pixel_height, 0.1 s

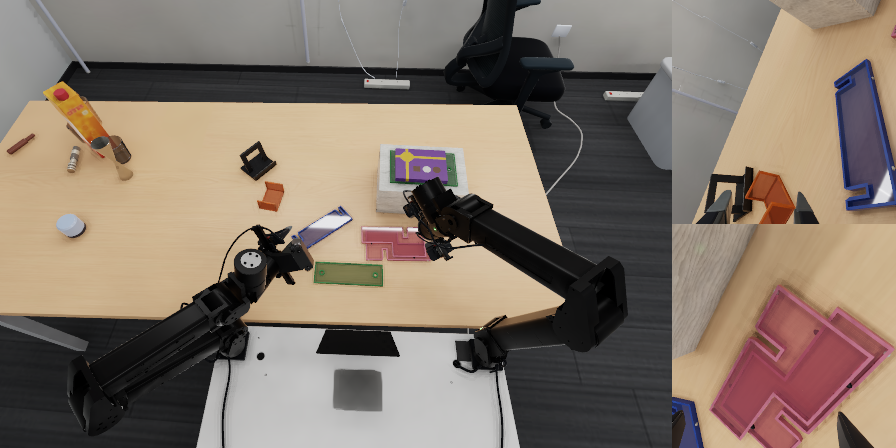R 200 796 457, -8 90 43, 47 42 -78, 71. L -121 758 424, 41 26 87, 37 83 -43, 28. Camera 905, -1 86 51, 100 2 0

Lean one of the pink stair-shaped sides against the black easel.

R413232099484516496499 L291235149501500499499
